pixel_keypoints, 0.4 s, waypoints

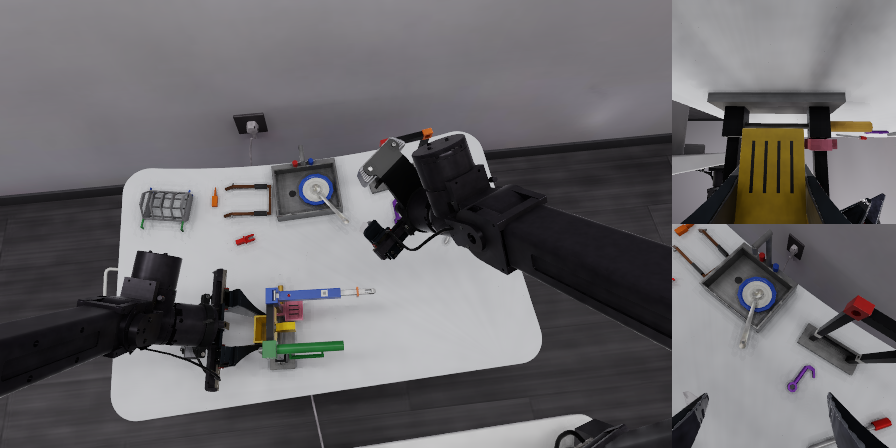R 87 -31 665, -37 -12 92, 67 -73 17, 87. L -113 165 664, 77 22 60, -3 -93 38, 40. Camera 743, 0 -37 -93

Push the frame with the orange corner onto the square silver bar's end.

R601463639541433615603410603 L352650500428649489428669511
